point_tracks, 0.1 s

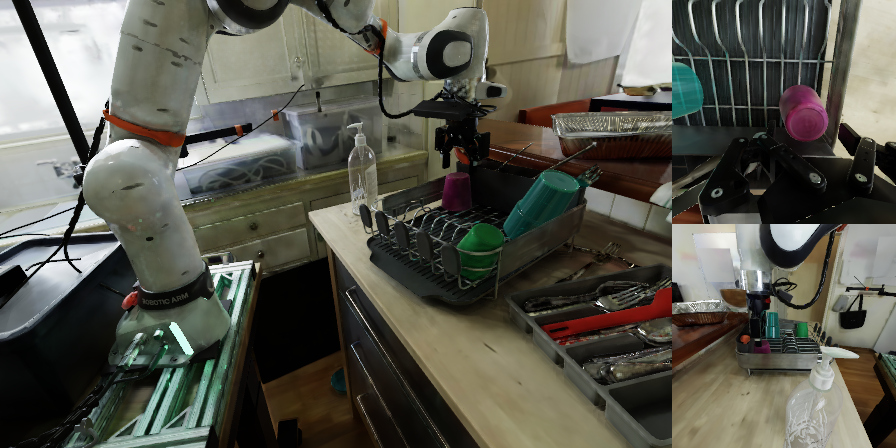R 309 -134 841, 10 89 44, -51 -33 79, 77. Camera 426, -10 -89 -44
0: (461.7, 121.8, 0.789)
1: (474.8, 174.9, 0.803)
2: (443.9, 167.0, 0.879)

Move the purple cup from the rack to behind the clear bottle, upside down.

0: (460.9, 129.2, 0.798)
1: (473.8, 181.6, 0.811)
2: (443.7, 173.2, 0.889)
